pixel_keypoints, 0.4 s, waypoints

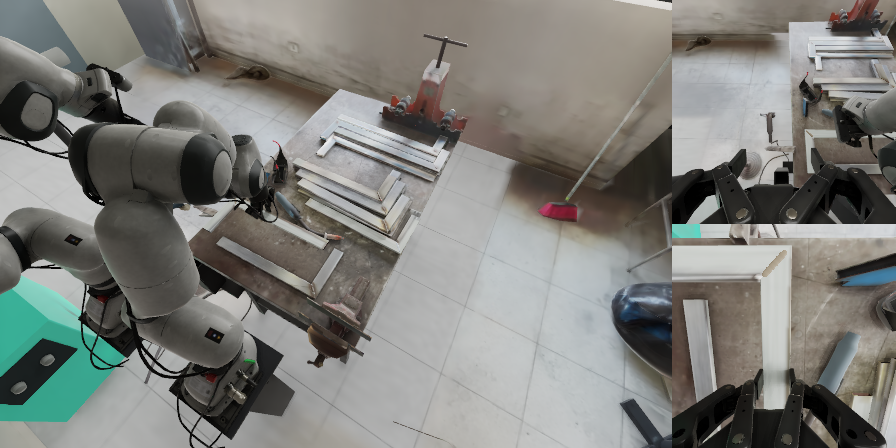R -268 -38 1113, 0 56 83, 50 -72 49, 39. L -549 -268 862, 25 13 96, 87 40 -28, 89. Camera 971, 0 -56 -83

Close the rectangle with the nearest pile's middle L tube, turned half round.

R425463524427499525434486519
